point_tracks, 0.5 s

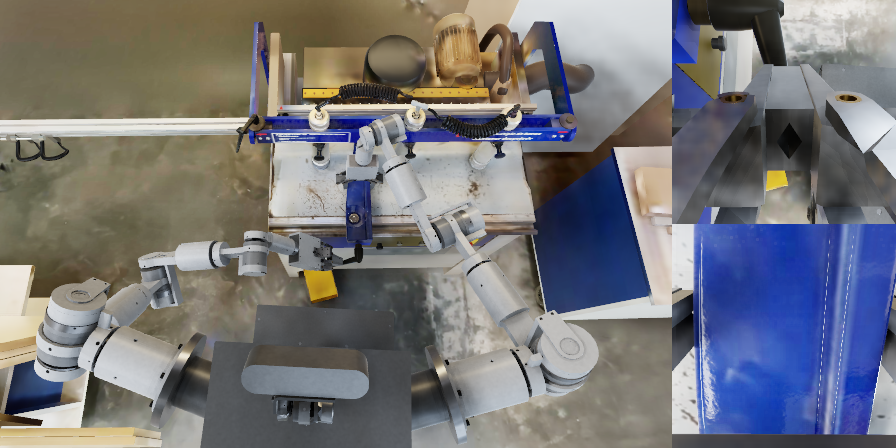R 74 -127 1372, -1 26 96, 100 -1 1, 74. L 4 117 1293, 59 24 77, 2 95 -32, 0. Camera 1279, 2 -31 -95
0: (360.8, 172.1, 1.257)
1: (344.2, 186.1, 1.372)
2: (372.4, 185.8, 1.373)
10: (313.1, 254.2, 1.200)
11: (337.4, 264.5, 1.289)
12: (337.3, 258.3, 1.296)

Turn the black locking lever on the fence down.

0: (360.9, 172.1, 1.257)
1: (350.4, 186.0, 1.372)
2: (366.3, 185.9, 1.373)
10: (313.9, 256.0, 1.225)
11: (337.6, 266.0, 1.314)
12: (337.5, 259.9, 1.320)
